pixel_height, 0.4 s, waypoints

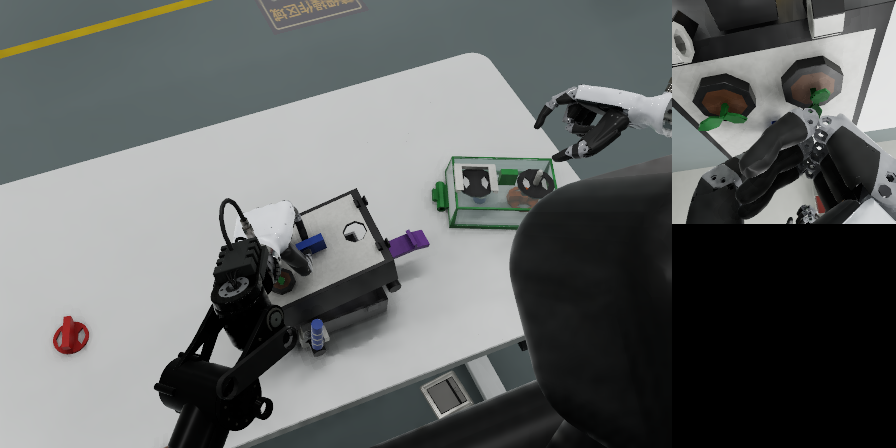R 303 725 633, -93 28 -23, -24 0 97, 54, tips -69 105 189, -74 179 204, -73 119 151, -92 124 140, -112 129 130. L -40 810 510, 66 71 24, -24 -11 97, 12, tips 49 119 184, 52 169 194, 53 126 143, 74 131 135, 94 134 126. Camera 968, 0 83 56, 100 0 0

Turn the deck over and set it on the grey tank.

R549141243500499500502t500501500i500500500 L308249149500500500488t500500500i500500500
